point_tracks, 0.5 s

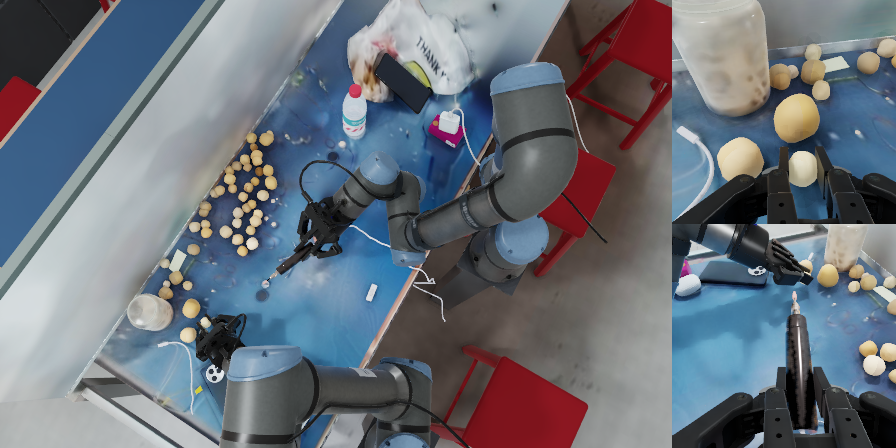R -80 69 1299, -59 63 50, -62 -75 22, 24. L -334 251 1367, -59 -38 71, 67 -72 18, 23. Camera 1413, -2 -26 -96
0: (331.9, 221.1, 1.238)
1: (308.4, 259.4, 1.294)
2: (297.4, 245.5, 1.303)
10: (226.4, 347.8, 1.282)
11: (211.3, 316.0, 1.371)
12: (199.3, 328.6, 1.363)

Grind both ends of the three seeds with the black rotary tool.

0: (331.9, 221.0, 1.238)
1: (305.4, 255.5, 1.297)
2: (300.3, 249.1, 1.301)
10: (226.6, 347.7, 1.288)
11: (208.4, 319.4, 1.375)
12: (202.8, 325.2, 1.371)
